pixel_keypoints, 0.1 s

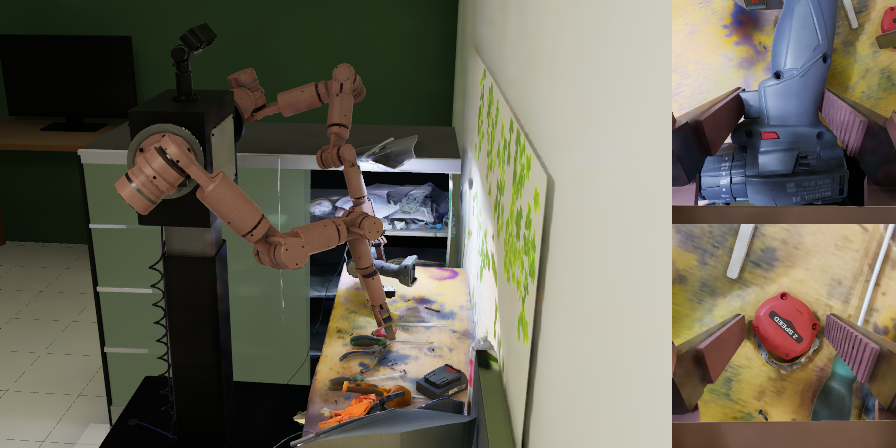R 130 276 1927, 29 86 42, 28 34 -90, 69. L 115 123 2096, 25 95 16, -49 27 -83, 63. Camera 931, 0 -94 -34

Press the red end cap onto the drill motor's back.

R538603500544649498555671502 L530505500536570505545561496
